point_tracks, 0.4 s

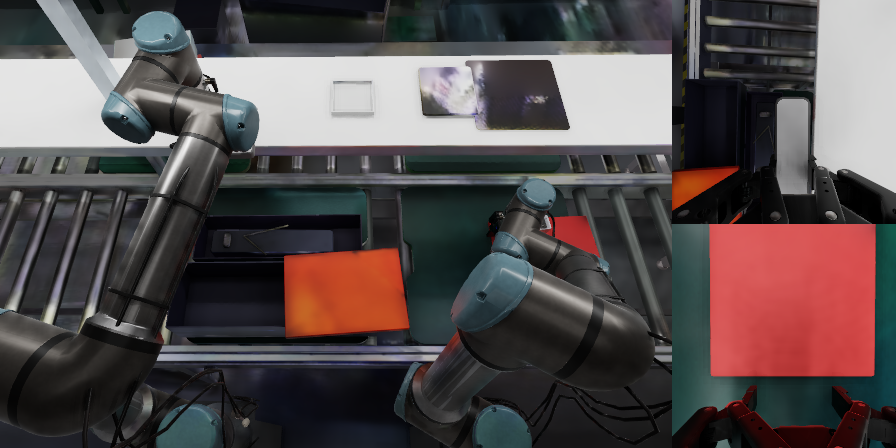R 437 74 1202, 2 45 89, 4 89 -45, 86. L -262 -163 934, 2 40 91, -3 -91 40, 36. Camera 1153, -2 -45 -89
0: (508.1, 231.8, 1.094)
1: (489.7, 233.4, 1.225)
2: (497.5, 268.5, 1.178)
10: (197.3, 112.9, 0.825)
11: (215.8, 137.5, 0.946)
12: (213.5, 159.6, 0.923)

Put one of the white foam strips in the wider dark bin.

0: (508.1, 231.6, 1.095)
1: (489.7, 233.3, 1.226)
2: (497.6, 268.4, 1.178)
10: (196.7, 115.0, 0.824)
11: (214.5, 146.2, 0.938)
12: (213.7, 154.1, 0.930)
